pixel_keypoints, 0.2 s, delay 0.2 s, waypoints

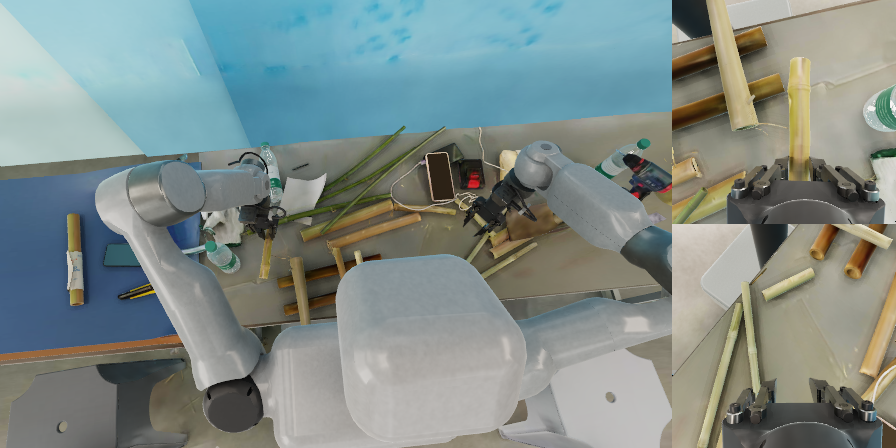R 388 17 1098, -18 50 85, -69 -68 25, 39. L -202 43 1145, 3 51 86, -100 -6 7, 24. Camera 1198, -1 -34 -94

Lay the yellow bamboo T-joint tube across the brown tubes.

R655476500640517501626499499 L458504485463533487469532489
